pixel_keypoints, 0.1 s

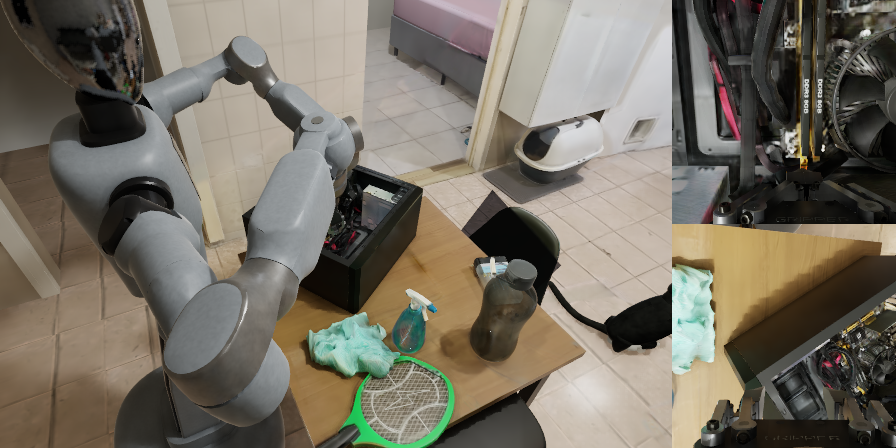R -19 5 912, -1 42 91, -44 -82 37, 48. L 30 -32 1438, 8 66 75, -84 -36 41, 0. Camera 973, 0 -75 -66

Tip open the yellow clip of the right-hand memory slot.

R491465500497521501486487499 L505442489505479489510482489
